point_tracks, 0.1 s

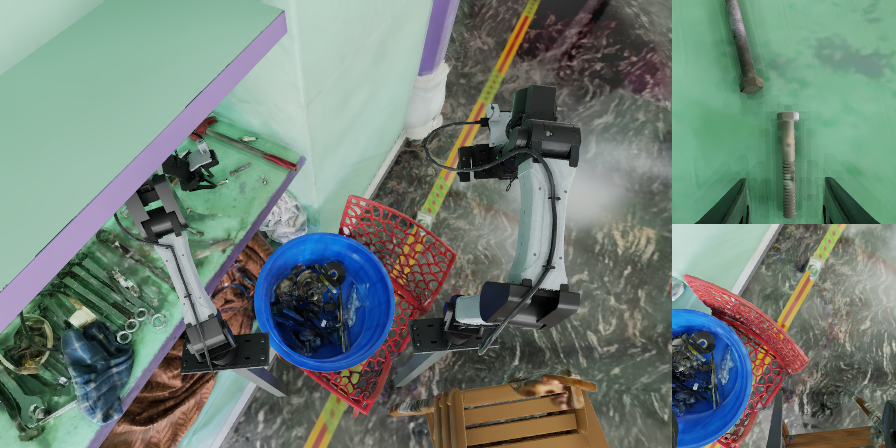R 310 -118 795, -3 1 100, 100 -5 3, 98. L -376 -131 1129, 54 21 82, 37 81 -45, 37. Camera 946, -1 -49 -87
0: (511.2, 157.5, 0.675)
1: (455.3, 169.2, 0.793)
2: (510.5, 166.7, 0.796)
10: (175.1, 166.6, 1.031)
11: (212.7, 187.5, 1.116)
12: (208.6, 173.0, 1.142)

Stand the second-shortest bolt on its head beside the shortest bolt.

0: (511.2, 157.4, 0.675)
1: (455.3, 169.1, 0.793)
2: (510.6, 166.6, 0.796)
10: (178.5, 168.1, 1.041)
11: (215.8, 188.9, 1.124)
12: (211.7, 174.4, 1.151)
